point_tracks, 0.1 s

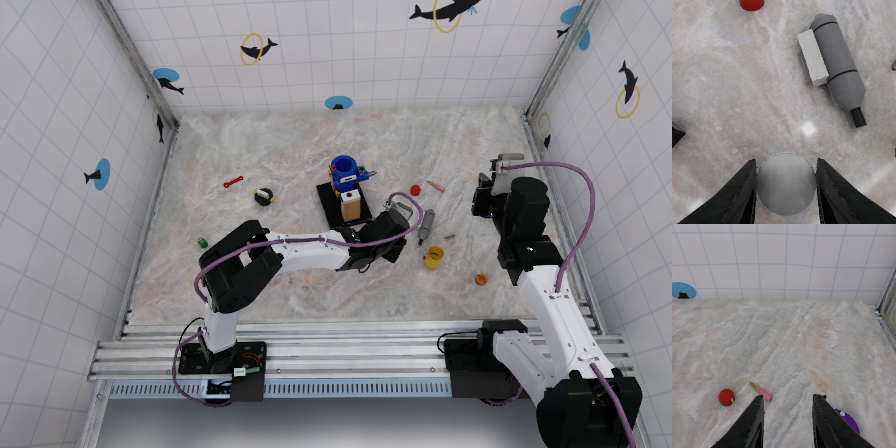R 329 -100 848, 0 -66 75, 100 -4 -3, 26. L 144 27 984, 44 -15 88, 81 49 -32, 31. Camera 945, -4 -49 -87
0: (506.2, 213.0, 0.757)
1: (477.1, 178.4, 0.848)
2: (498.4, 177.5, 0.847)
10: (376.1, 244.3, 0.878)
11: (401.8, 239.8, 0.976)
12: (384.3, 229.7, 0.993)

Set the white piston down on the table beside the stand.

0: (489.9, 212.1, 0.768)
1: (456.6, 175.4, 0.849)
2: (476.4, 173.5, 0.854)
10: (356.9, 237.7, 0.871)
11: (389.3, 234.9, 0.959)
12: (373.6, 230.0, 0.983)
